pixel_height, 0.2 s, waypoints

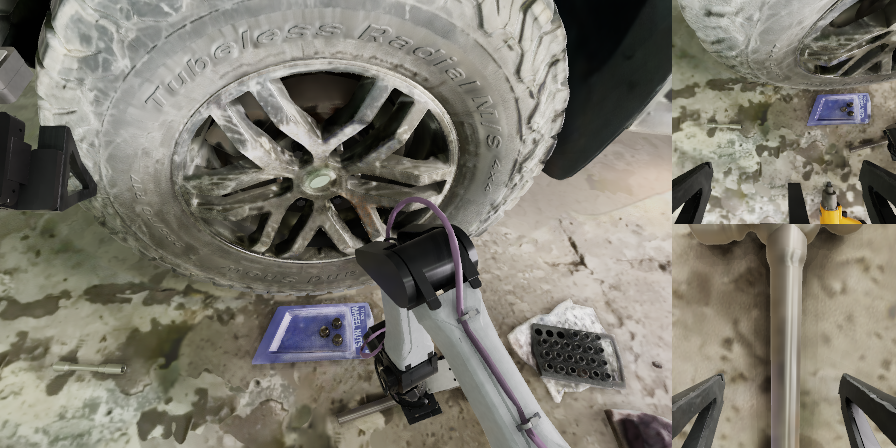R 180 830 172, 32 94 10, 29 0 -96, 71. L -278 255 225, -1 88 47, 100 0 2, 90. Camera 872, 1 81 59, 100 -1 0

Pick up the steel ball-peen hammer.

R415390030500500501499 L033188617
